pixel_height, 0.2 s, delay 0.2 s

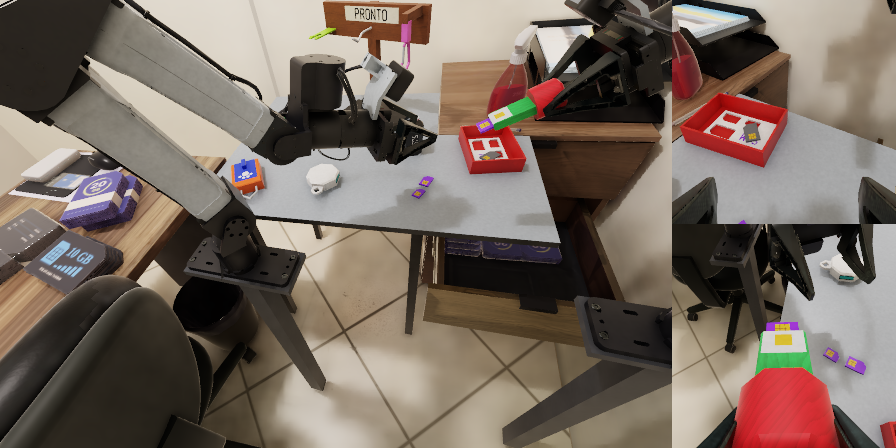R 255 221 394, -83 55 4, 7 3 100, 40. L 100 281 463, 93 25 25, 26 -2 -96, 68. Camera 438, -10 73 68, 99 14 0

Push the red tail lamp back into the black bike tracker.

R550099217500500500493 L398134117495469506501
